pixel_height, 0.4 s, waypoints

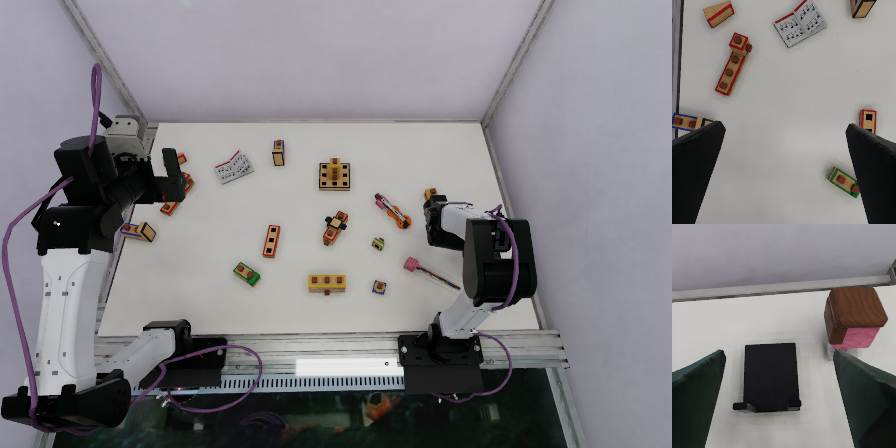R 420 841 385, 96 26 -5, -5 1 -100, 77. L -343 607 437, 2 50 87, 100 0 -3, 87. Camera 928, 2 88 48, 100 -2 0

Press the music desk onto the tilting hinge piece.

R484258033500496500501 L161178322500500500500
